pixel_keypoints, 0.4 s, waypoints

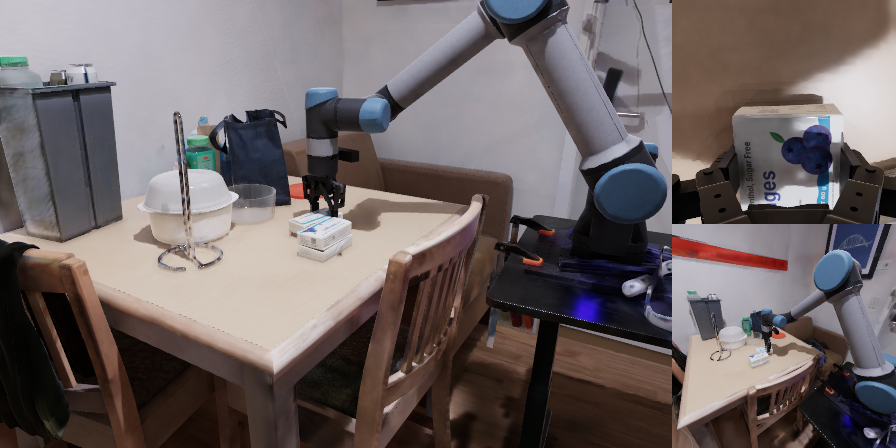R -30 -22 1265, 1 94 33, 66 24 -71, 60. Camera 446, 0 -94 -34

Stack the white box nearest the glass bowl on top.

R486382485478451484497460488
